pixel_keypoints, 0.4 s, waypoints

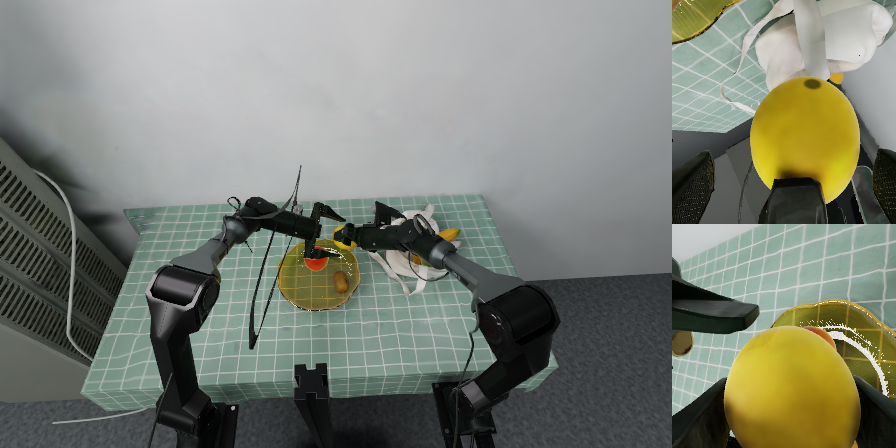R 31 38 867, -62 5 78, 76 25 60, 60. L 4 33 855, 86 25 44, 18 -96 20, 85. Camera 889, 0 -62 -78

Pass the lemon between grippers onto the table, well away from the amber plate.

R544520500502517504521525497 L468504513511493513506546517
